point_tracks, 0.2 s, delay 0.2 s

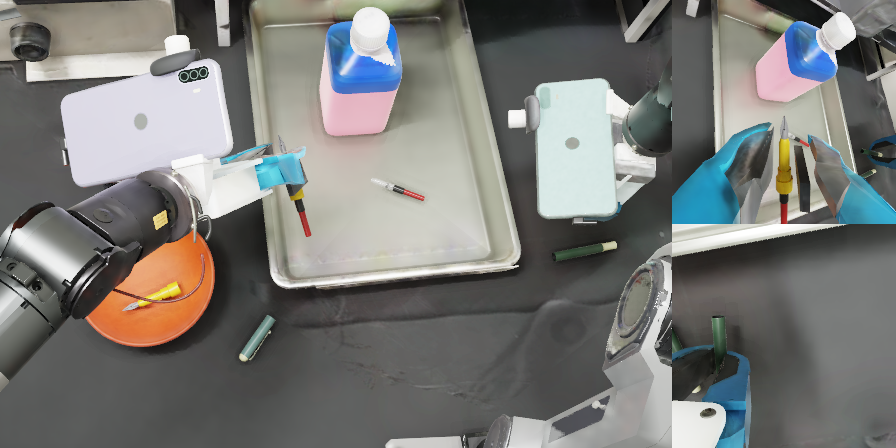R 307 -28 929, -7 27 96, 8 -96 27, 9. L -54 -62 761, 39 -32 86, 88 -16 -45, 6. Camera 866, 9 -36 -93
0: (626.7, 168.1, 0.814)
1: (584.1, 212.4, 0.925)
2: (583.7, 189.9, 0.933)
10: (221.1, 196.4, 0.657)
11: (294.0, 159.9, 0.755)
12: (272.3, 165.0, 0.767)

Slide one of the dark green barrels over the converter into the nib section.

0: (597.6, 185.5, 0.768)
1: (544.0, 217.6, 0.882)
2: (547.5, 201.8, 0.887)
10: (221.1, 196.2, 0.657)
11: (291.5, 160.3, 0.756)
12: (274.8, 164.2, 0.765)
